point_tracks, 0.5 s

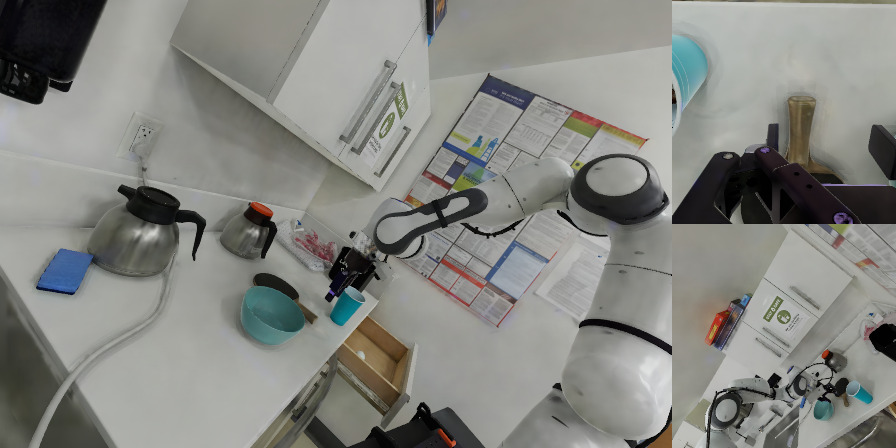R -9 220 820, -55 82 16, -35 -5 -93, 70. Camera 431, 53 -83 -15
0: (355.2, 265.1, 0.801)
1: (338.0, 293.8, 0.862)
2: (327.2, 299.7, 0.778)

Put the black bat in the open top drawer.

0: (344.6, 259.7, 0.821)
1: (329.7, 289.0, 0.881)
2: (317.8, 293.9, 0.797)
